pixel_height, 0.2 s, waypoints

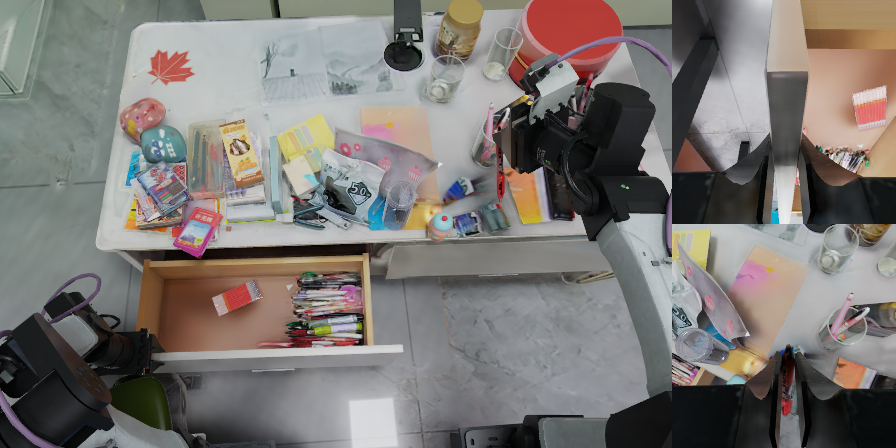R 258 632 416, -41 46 79, 88 -4 47, 10. L -352 967 122, 0 100 1, -3 -1 100, 17. Camera 1362, 0 92 39, 100 0 0

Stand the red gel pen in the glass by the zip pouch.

R520095766518508511490 L157361395498500499483
